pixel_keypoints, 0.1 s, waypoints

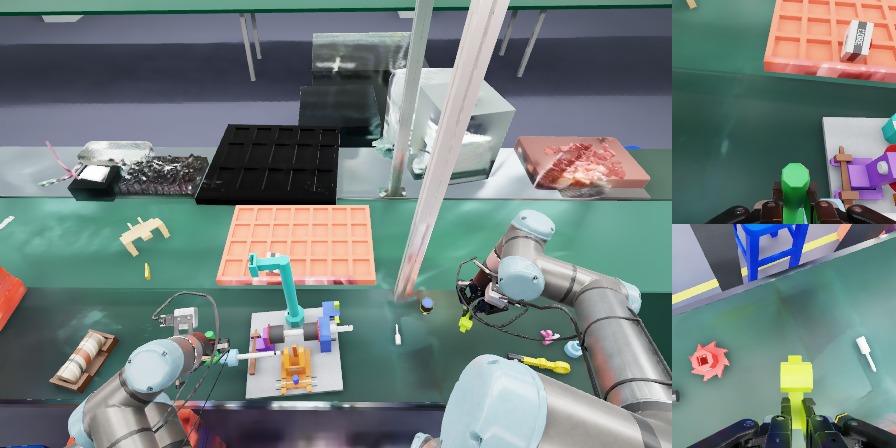R 342 228 925, -19 74 65, -90 -40 18, 12. L -305 292 871, -4 21 98, 99 -9 6, 20. Camera 974, 0 -68 -73

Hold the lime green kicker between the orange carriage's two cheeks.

R646588494629634497621629494 L358688501380679500371679501
